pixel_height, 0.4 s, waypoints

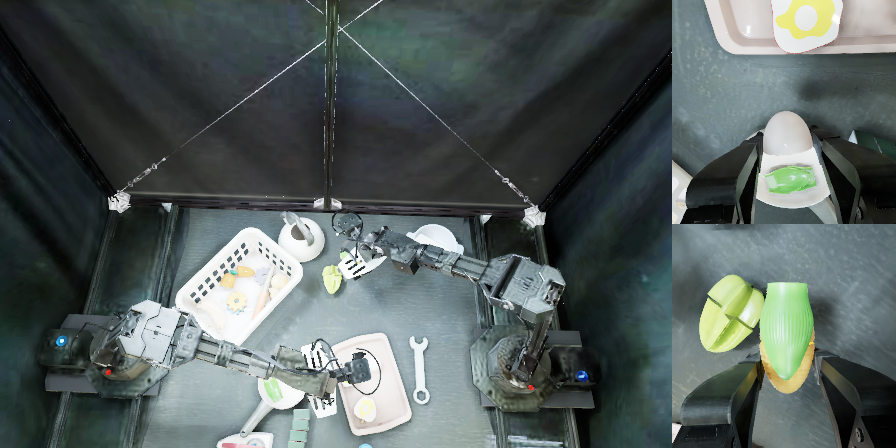R 87 1187 460, -22 97 12, 80 11 58, 33. L -19 1185 190, -3 98 20, 25 20 -95, 34. Camera 1249, 3 90 44, 100 -3 0

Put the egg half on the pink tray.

R351279093485452517476 L370381070482544485484
